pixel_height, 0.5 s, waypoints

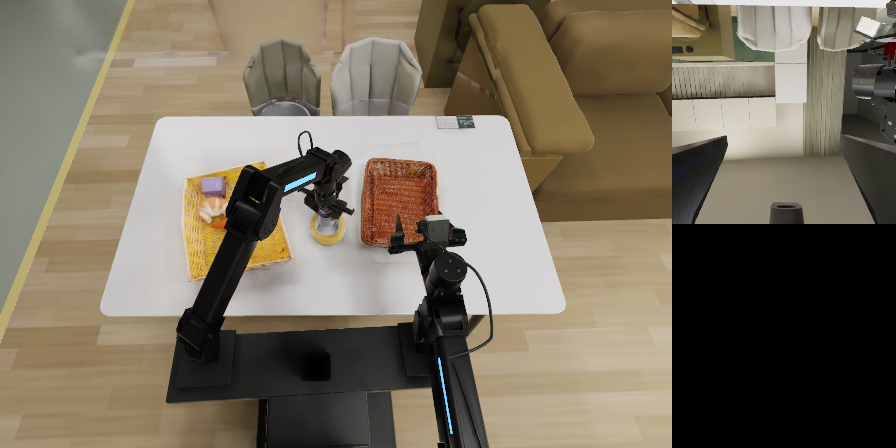R 195 723 401, -10 10 99, -99 -2 -10, 94. L -29 931 524, 1 100 -2, -87 2 49, 45. Camera 1052, 0 88 47, 100 0 0

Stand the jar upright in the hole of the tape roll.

L327216108502499500455
